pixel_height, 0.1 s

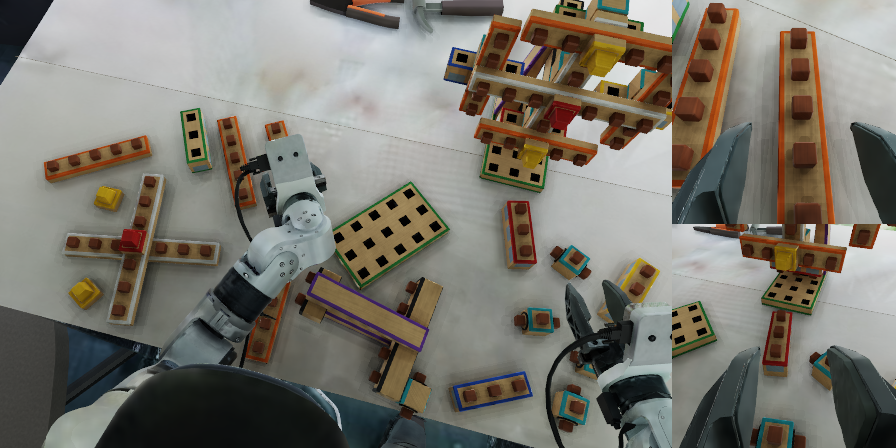R 287 544 142, -7 32 95, 100 1 7, 39. L -71 647 349, -23 55 80, 96 0 28, 56. Camera 687, 0 92 38, 100 0 0

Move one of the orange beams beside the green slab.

R591291142500500500499 L288171036495499499501
